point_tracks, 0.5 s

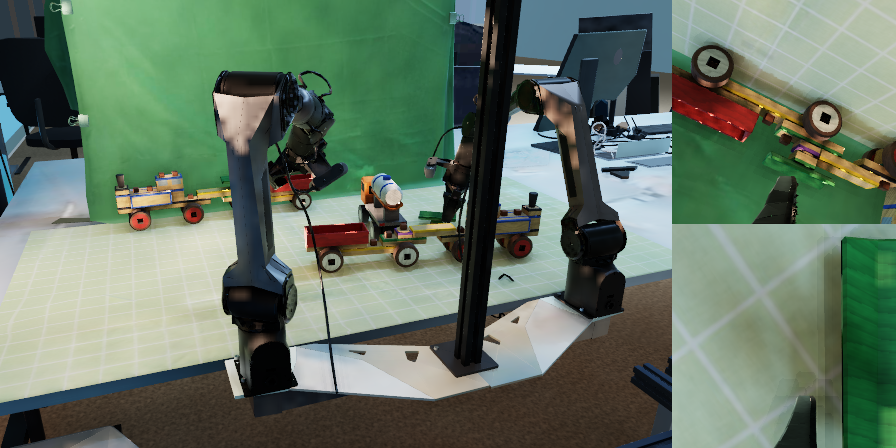R 279 -33 1358, -24 88 40, 23 -35 91, 70. L -96 -101 1144, -25 41 88, -73 51 -45, 72. Camera 499, 0 -93 -36
0: (463.7, 166.4, 1.309)
1: (446.9, 217.1, 1.317)
2: (448.5, 205.2, 1.398)
10: (301.5, 145.6, 1.039)
11: (273.1, 186.6, 1.123)
12: (306.9, 165.7, 1.165)

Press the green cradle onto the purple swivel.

0: (461.0, 172.4, 1.313)
1: (443.6, 222.7, 1.321)
2: (445.2, 210.3, 1.403)
10: (301.5, 145.7, 1.039)
11: (272.9, 186.7, 1.123)
12: (307.1, 165.6, 1.165)
